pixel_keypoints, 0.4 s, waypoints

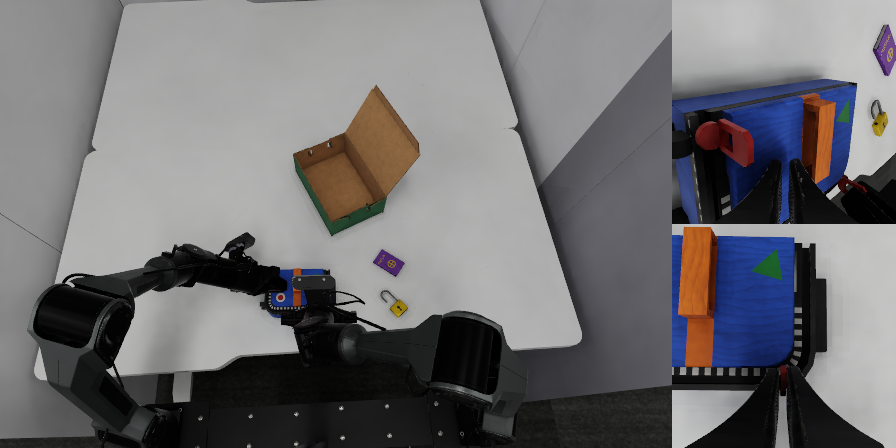R -33 178 886, 0 -3 100, 100 -2 0, 3. L -120 133 915, 69 27 67, 72 -31 -62, 3. Camera 939, -1 -44 -90

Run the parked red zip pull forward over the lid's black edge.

R470657498467634497475634498 L397583515444600520440603514
